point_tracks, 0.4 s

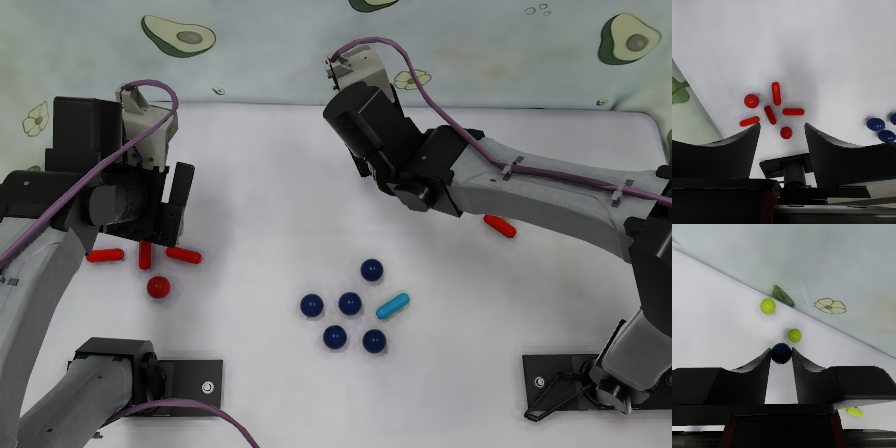R 54 -122 816, -16 -49 86, 91 -41 -6, 33. L -240 -6 760, 9 -9 99, 97 23 -7, 70. Camera 819, 0 -33 -94
0: (395.1, 172.6, 0.713)
1: (357.0, 145.6, 0.817)
2: (391.1, 129.9, 0.814)
10: (108.7, 228.5, 0.641)
11: (185.6, 227.5, 0.756)
12: (120.4, 211.5, 0.763)

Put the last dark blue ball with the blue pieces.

0: (365.0, 234.3, 0.661)
1: (323.4, 234.6, 0.771)
2: (333.5, 224.1, 0.775)
10: (108.8, 228.5, 0.641)
11: (186.2, 227.5, 0.756)
12: (120.6, 211.4, 0.763)
